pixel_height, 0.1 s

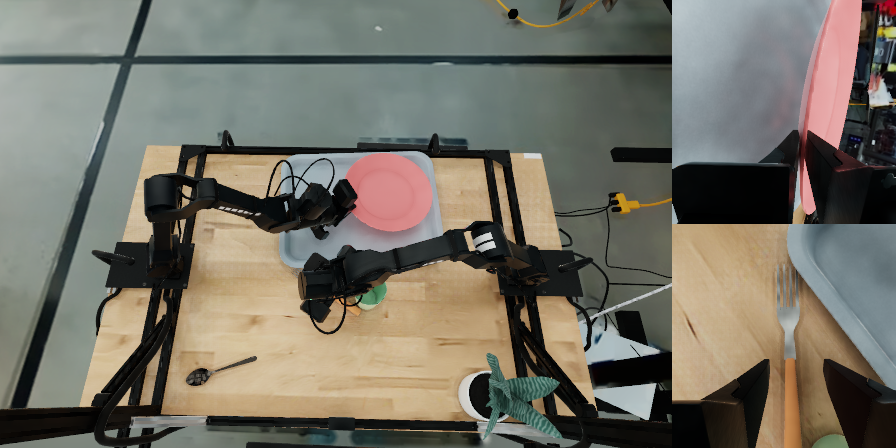R -27 965 264, -32 92 23, 57 -1 82, 35. L 44 954 470, 74 52 42, 45 -85 26, 3. Camera 1039, 0 91 40, 100 0 0

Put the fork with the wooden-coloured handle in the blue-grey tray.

R322285053500499500499 L352210070496500507497
